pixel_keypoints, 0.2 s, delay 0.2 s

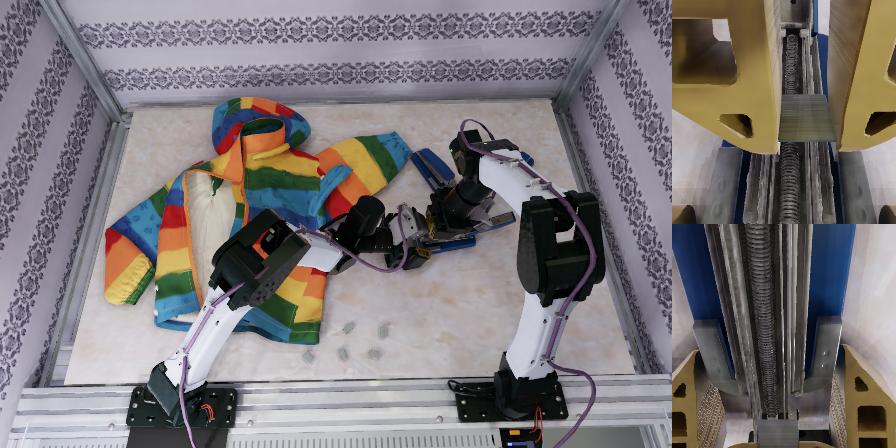R 205 15 1016, -36 54 76, 18 84 -51, 10. L 192 38 1058, 92 3 40, 19 85 -50, 59. Camera 953, -1 -49 -87

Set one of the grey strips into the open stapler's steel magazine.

R626465509593506507596518512 L539524500590545503582507497
